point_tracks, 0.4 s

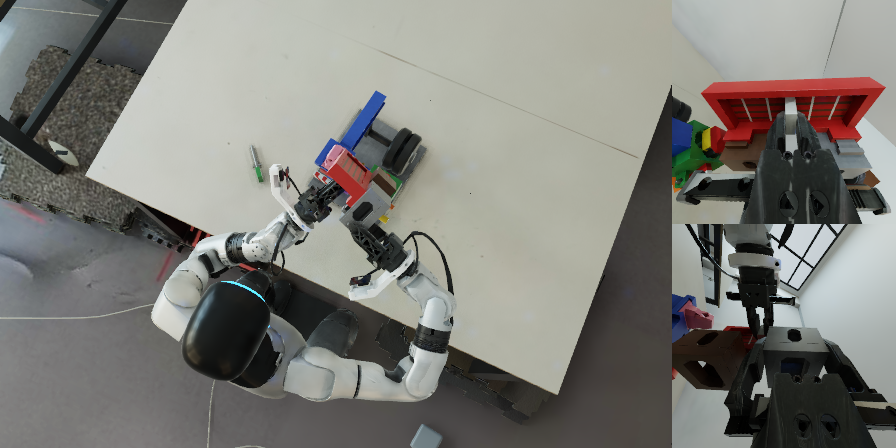R 34 -3 1100, -72 -68 -10, -12 27 -96, 68. L 19 -84 1136, 75 -61 -25, -11 26 -96, 12. Camera 1398, 0 -23 -97
0: (402.7, 267.2, 1.111)
1: (357.2, 215.9, 1.142)
2: (352.7, 228.8, 1.058)
10: (298.5, 218.1, 1.166)
11: (345.6, 180.2, 1.121)
12: (347.2, 177.1, 1.152)

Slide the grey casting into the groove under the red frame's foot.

0: (405.7, 266.3, 1.108)
1: (360.2, 216.5, 1.119)
2: (357.7, 223.3, 1.074)
10: (298.7, 219.1, 1.165)
11: (346.4, 181.2, 1.125)
12: (347.4, 179.1, 1.144)
